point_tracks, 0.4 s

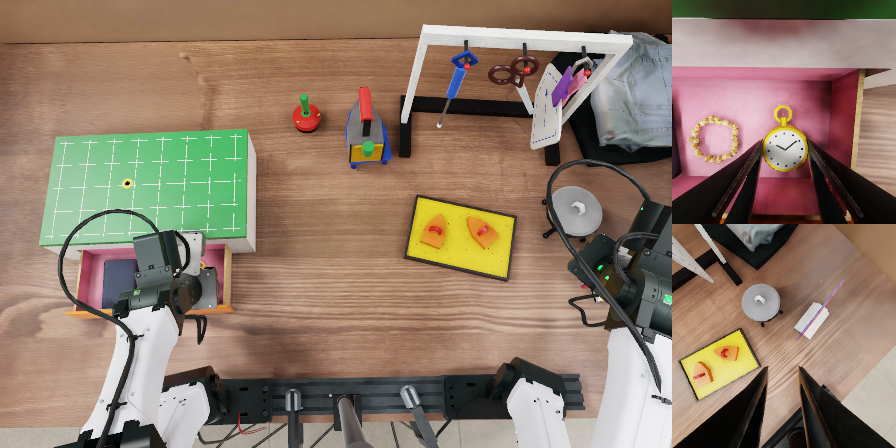R 396 61 710, 34 -7 94, 74 64 -22, 30. L -250 109 877, -2 -1 100, 100 -5 2, 45. Camera 903, 0 -32 -95
0: (621.3, 280.1, 0.598)
1: (589.3, 254.3, 0.716)
2: (618.3, 276.5, 0.705)
10: (178.9, 293.6, 0.757)
11: (217.0, 282.4, 0.877)
12: (181.1, 284.3, 0.876)

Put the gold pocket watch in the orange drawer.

0: (621.4, 280.0, 0.598)
1: (589.5, 254.1, 0.715)
2: (618.2, 276.3, 0.705)
10: (180.1, 292.3, 0.762)
11: (213.5, 279.8, 0.882)
12: (186.9, 281.0, 0.881)
